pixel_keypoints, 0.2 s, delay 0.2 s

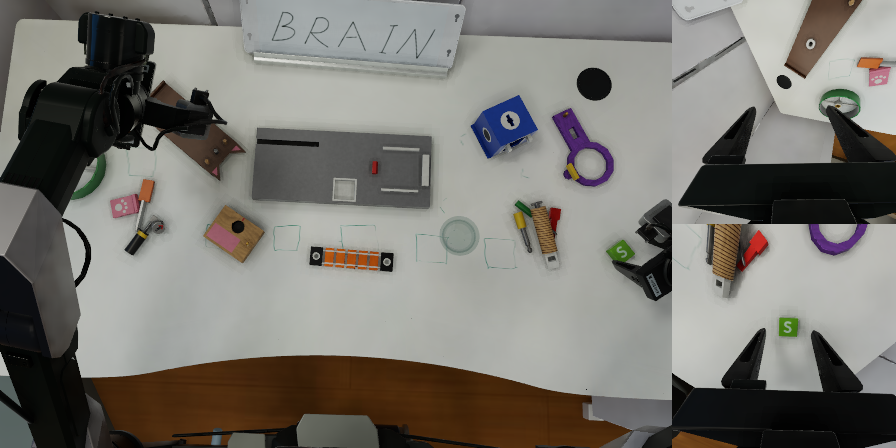R 461 44 904, -24 -19 95, 82 -57 10, 64. L -271 -176 800, -16 -31 94, -29 92 26, 98. Camera 951, 0 -17 -99

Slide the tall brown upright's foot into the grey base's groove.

R859574500777568500820519500 L315320579306371559338261581
